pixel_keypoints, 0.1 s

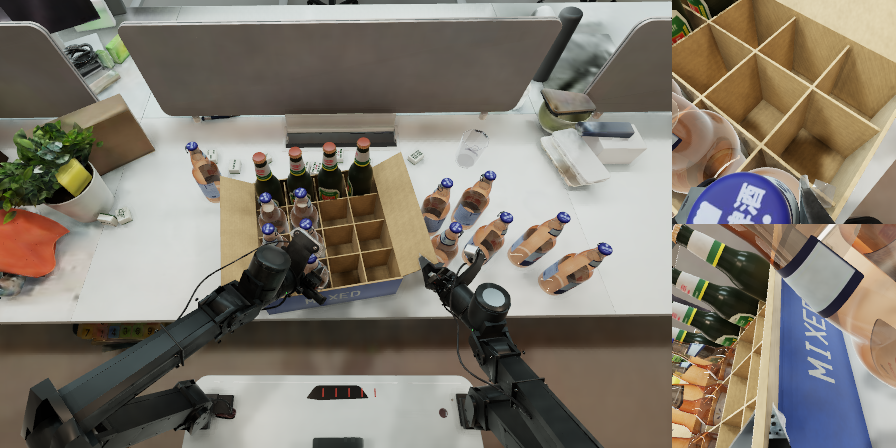R 200 85 800, -49 -61 62, 57 32 76, 4. L -51 88 771, 51 -21 83, 75 57 -32, 41. Camera 896, 0 -48 -87

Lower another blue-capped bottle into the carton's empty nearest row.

R624614500586555503588556497 L442589504489577501465547506
